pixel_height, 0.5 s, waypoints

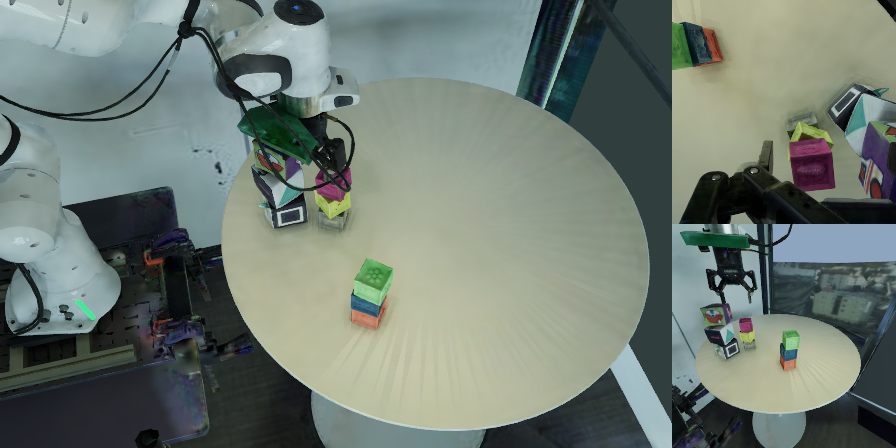R -53 957 806, 0 100 -1, -83 1 56, 88. Camera 1216, 0 81 58, 100 0 0

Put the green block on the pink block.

R374264192501486501501
